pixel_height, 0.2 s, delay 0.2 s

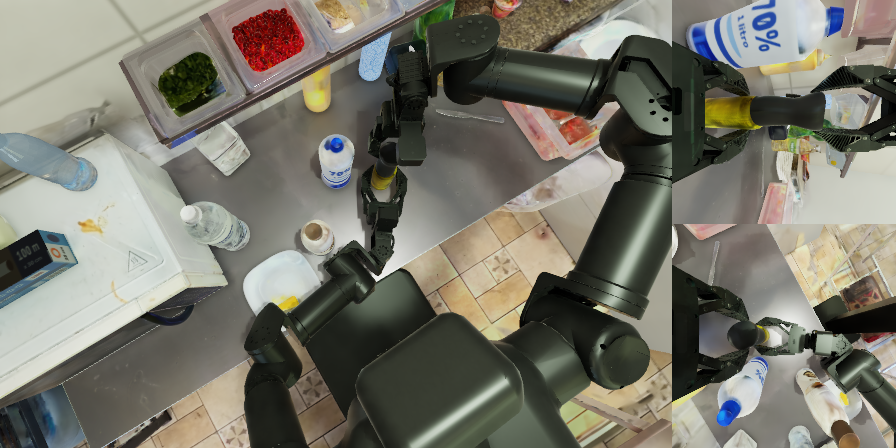R 132 797 298, 0 99 -17, -100 0 -2, 54. L 135 923 312, 9 17 98, 100 0 -9, 60. Camera 1006, 0 99 16, 100 0 0

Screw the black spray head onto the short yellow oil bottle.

R392156208500564500487 L385167083500500500491
